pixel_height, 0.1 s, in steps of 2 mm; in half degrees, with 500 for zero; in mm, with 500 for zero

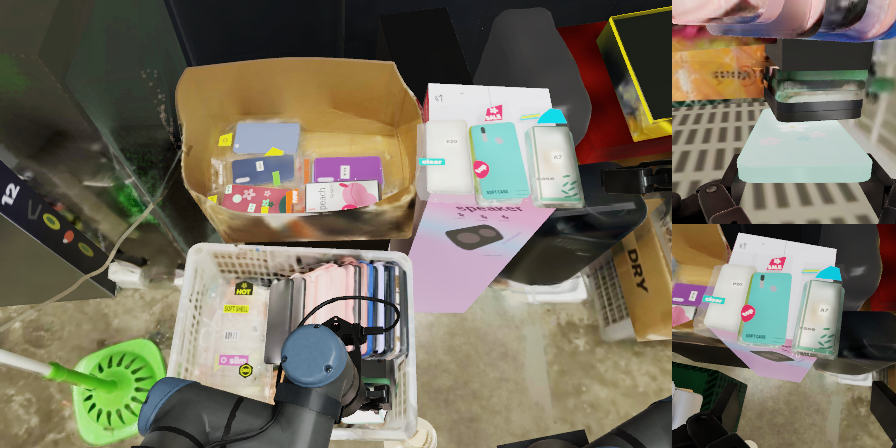R 384 577 332, -8 86 50, 99 0 16, 88. L 29 928 77, 19 98 -11, 98 -19 0, 76. Camera 1762, 0 91 41, 100 0 0

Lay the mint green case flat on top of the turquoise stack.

L355407435511513504460
